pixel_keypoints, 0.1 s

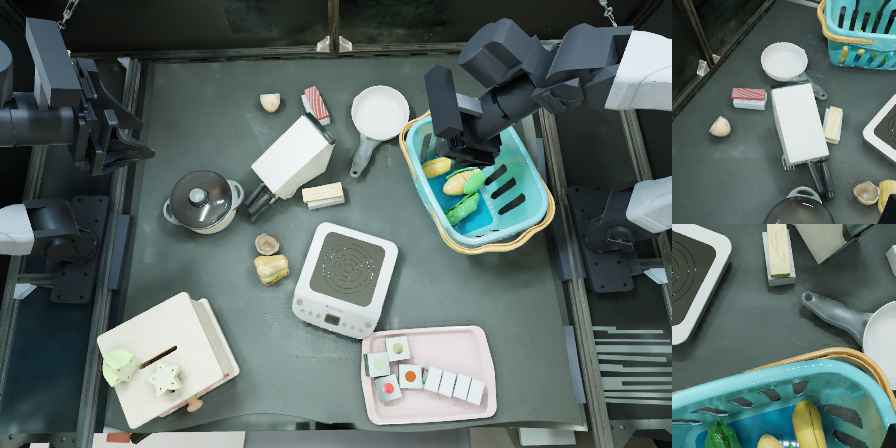R 197 -115 687, -49 30 82, -9 -95 29, 43. L -271 -116 575, 72 -18 67, 45 86 -26, 47. Camera 768, -1 -28 -96

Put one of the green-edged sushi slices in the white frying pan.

R691367430632449446627391451 L202381500313402501299348499
